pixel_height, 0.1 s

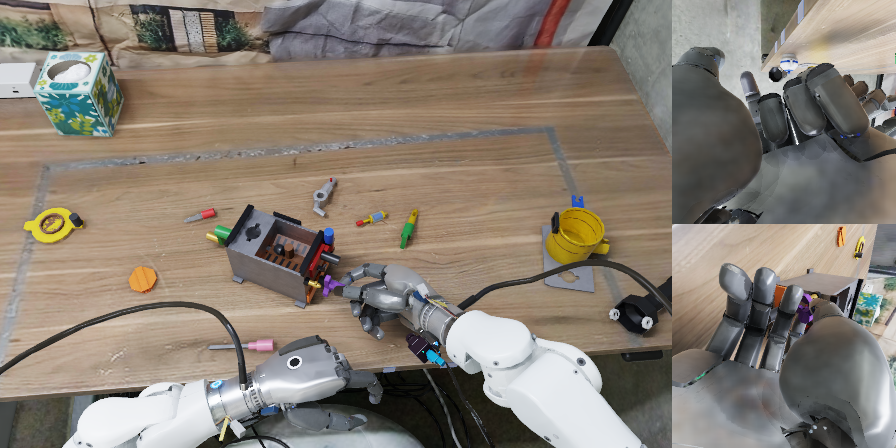R 5 769 387, -92 0 40, 28 71 65, 10, tips -76 153 230, -75 173 228, -92 134 186, -105 129 163, -107 127 139. L 45 811 215, 63 77 -4, 55 -41 73, 21, tips -70 145 218, -68 177 218, -36 153 135, -15 153 131, 1 157 123. Camera 876, 0 84 55, 100 0 0

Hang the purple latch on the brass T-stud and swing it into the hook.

R339287108496506500490i500500500r500500500 L368409066500500500502m500500500l500500500
